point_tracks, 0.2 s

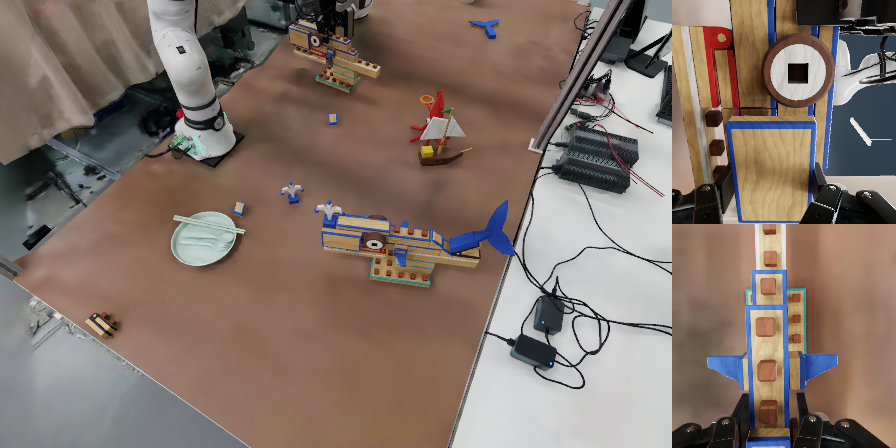R -24 -697 1373, 2 57 82, -53 70 -48, 42. L -106 -765 1459, -68 59 -43, 0 -59 -81, 64. Camera 901, -1 -57 -82
0: (328.5, 2.8, 1.275)
1: (333.9, 33.4, 1.388)
2: (325.0, 40.9, 1.358)
10: (330.1, 20.2, 1.511)
11: (308.8, 20.0, 1.425)
12: (309.9, 41.3, 1.493)

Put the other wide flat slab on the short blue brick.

0: (328.4, 2.8, 1.275)
1: (333.9, 33.3, 1.388)
2: (325.0, 40.9, 1.358)
10: (330.4, 18.9, 1.505)
11: (309.0, 24.5, 1.438)
12: (309.7, 35.6, 1.474)
